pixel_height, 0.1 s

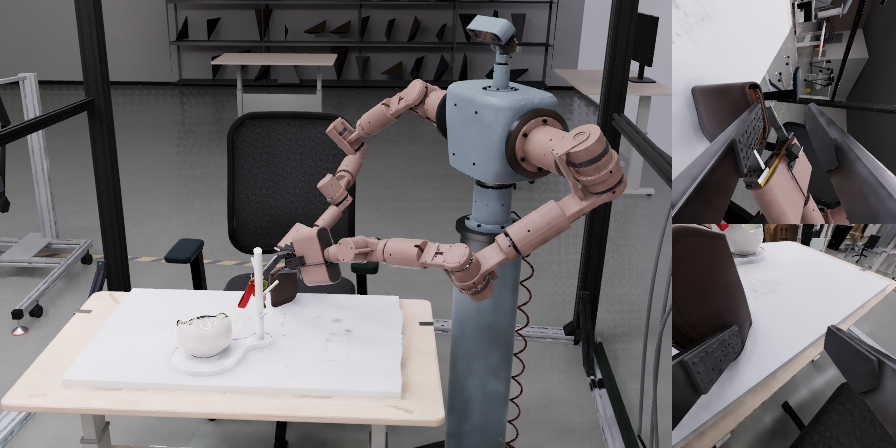R -173 887 1971, -61 51 -61, -74 -8 67, 82. L -149 799 1885, -72 36 59, -27 -93 23, 42. Camera 933, 0 34 94, 100 0 0

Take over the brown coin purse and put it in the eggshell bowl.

R279276048499501505501 L281262133500499500499
